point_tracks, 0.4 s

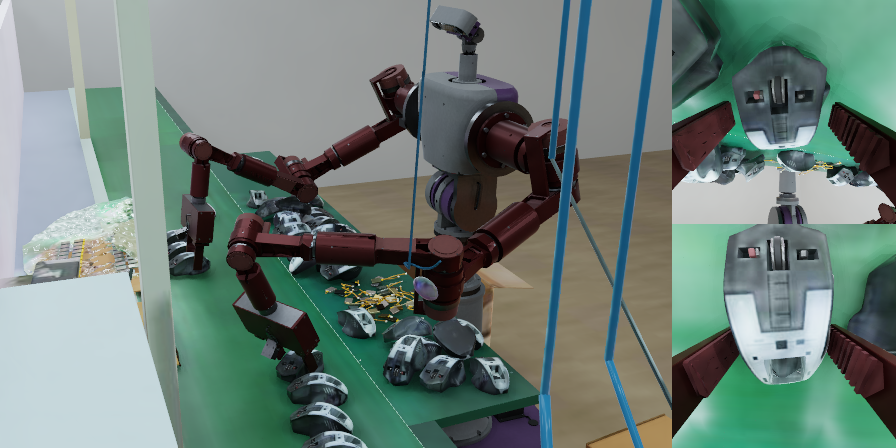R -375 95 2072, -12 95 28, -41 -31 86, 68. L -81 273 1582, 30 72 63, -76 -22 61, 80. Camera 836, 0 -94 -34
0: (197.3, 216.6, 2.038)
1: (198.3, 265.9, 2.034)
2: (189.7, 254.2, 2.110)
10: (275.2, 321.3, 1.507)
11: (277.8, 351.5, 1.613)
12: (314.2, 367.6, 1.552)

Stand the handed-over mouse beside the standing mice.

0: (197.4, 218.0, 2.041)
1: (199.3, 268.6, 2.029)
2: (189.0, 254.1, 2.122)
10: (275.1, 324.0, 1.509)
11: (279.4, 354.9, 1.612)
12: (312.1, 369.3, 1.557)
